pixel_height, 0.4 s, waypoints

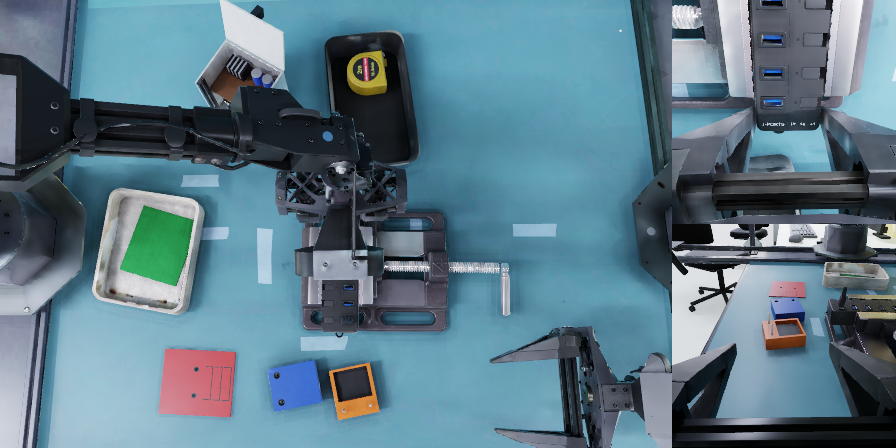R 175 701 -47, -100 7 -2, -2 -2 100, 70. L -15 746 181, 0 100 -8, -100 0 0, 46. Camera 806, -3 98 22, 100 3 0

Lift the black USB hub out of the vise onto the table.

R509396109499503504501 L341214054500500501483
